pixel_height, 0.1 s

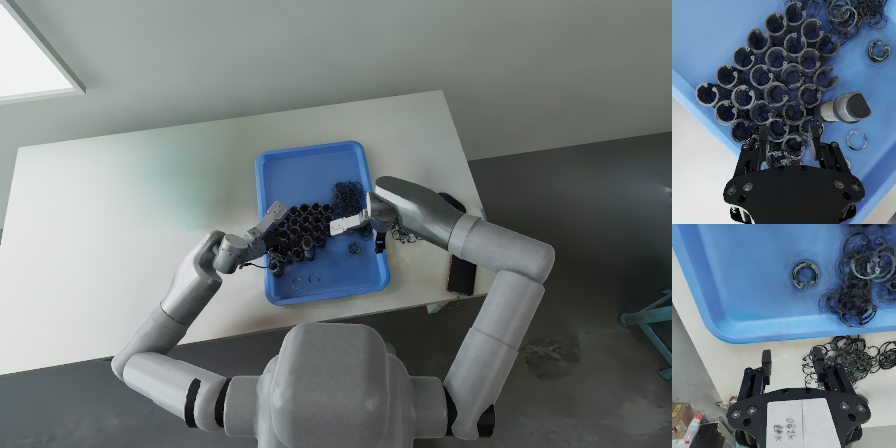R 111 1072 405, 0 100 0, -10 -1 99, 44. L -166 1083 414, 36 81 47, 80 -1 -60, 43. Camera 1199, -1 92 39, 100 1 0

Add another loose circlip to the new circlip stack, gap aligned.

R389245127499492500499 L287250110493514507501
